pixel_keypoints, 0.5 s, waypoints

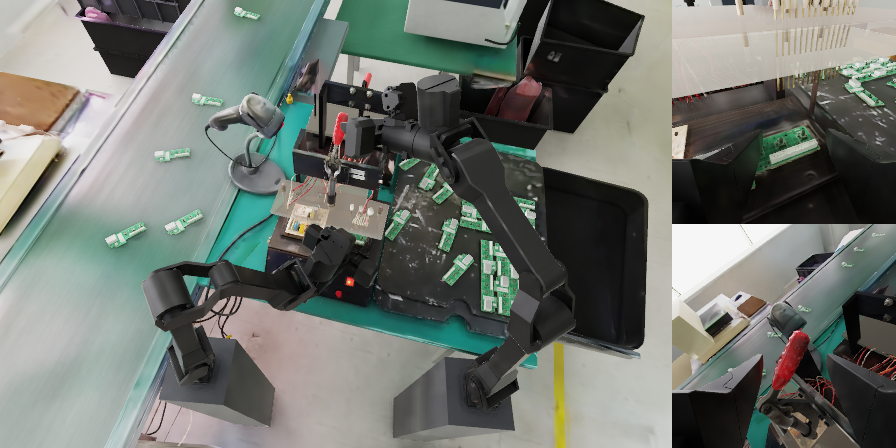R 36 -180 735, -71 -34 61, 70 -28 66, 50. L 47 37 953, 55 -47 69, 80 53 -27, 51. Camera 942, 2 -50 -87

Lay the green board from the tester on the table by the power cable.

R574374500508357503531350498 L492564506532535505509511505
